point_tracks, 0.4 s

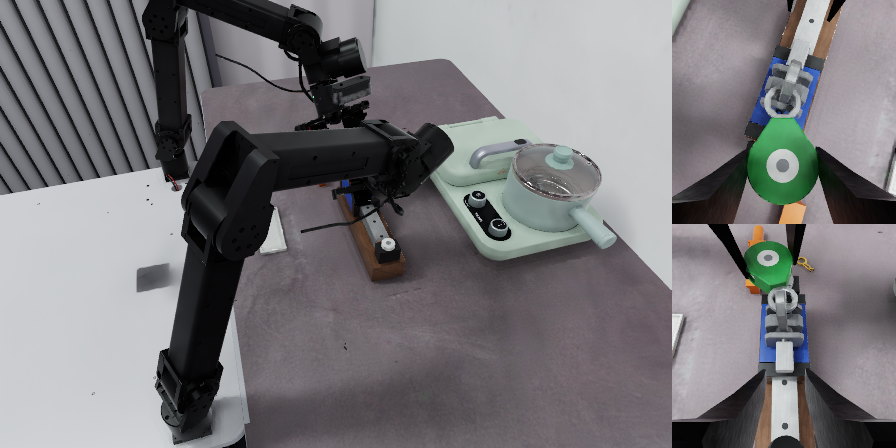R 65 -66 848, -17 1 99, 97 -20 17, 29. L 16 -145 934, 29 90 33, -82 40 -40, 50. Camera 687, -1 -70 -71
0: (389.4, 181.5, 0.730)
1: (358.4, 190.7, 0.844)
2: (383.4, 185.9, 0.852)
10: (326.4, 94.8, 0.895)
11: (329.5, 159.1, 0.920)
12: (357.4, 147.4, 0.948)

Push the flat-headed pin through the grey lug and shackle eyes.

0: (389.2, 181.5, 0.730)
1: (358.3, 190.6, 0.845)
2: (383.2, 185.7, 0.853)
10: (327.7, 95.4, 0.893)
11: (333.2, 158.8, 0.922)
12: (356.4, 148.9, 0.945)
